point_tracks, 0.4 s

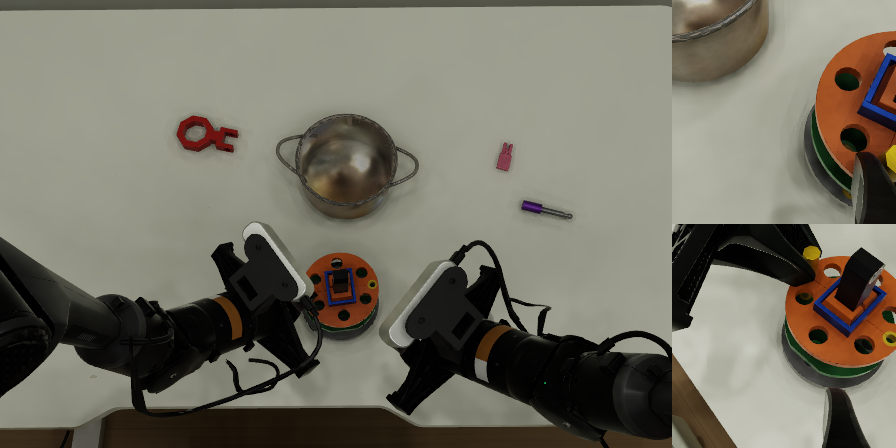R 71 100 762, -56 -13 82, 61 -74 30, 42. L -40 79 830, 57 -14 81, 59 75 -28, 11. Camera 885, 0 -37 -93
0: (491.5, 353.6, 0.664)
1: (387.9, 344.9, 0.753)
2: (422.6, 298.2, 0.771)
10: (226.0, 321.3, 0.733)
11: (308.2, 305.4, 0.826)
12: (292.3, 283.8, 0.835)

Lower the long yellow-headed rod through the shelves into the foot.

0: (491.5, 353.4, 0.664)
1: (388.1, 344.4, 0.753)
2: (422.4, 298.4, 0.771)
10: (226.1, 321.4, 0.734)
11: (311.9, 310.2, 0.824)
12: (288.9, 279.2, 0.837)
